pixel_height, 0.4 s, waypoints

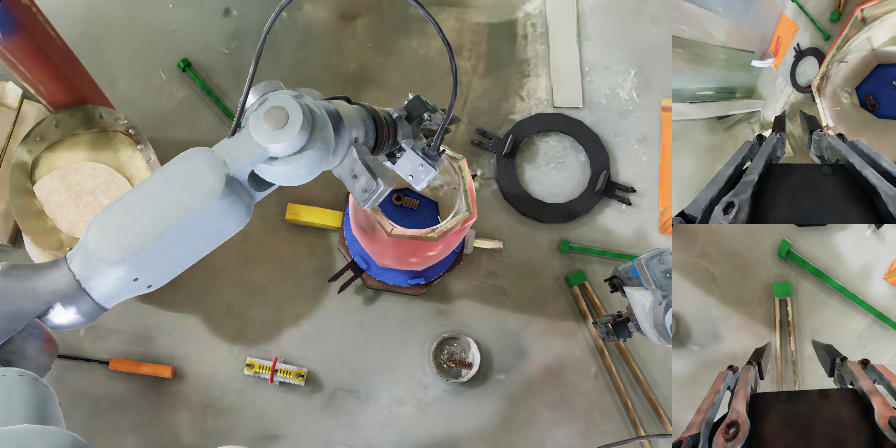R 430 1194 135, -4 99 11, 91 -1 40, 60. L 149 944 357, 68 67 31, -51 73 -46, 19. Camera 1247, 0 97 23, 100 0 0

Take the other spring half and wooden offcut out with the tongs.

R609318052500499501501 L450125303500500500499
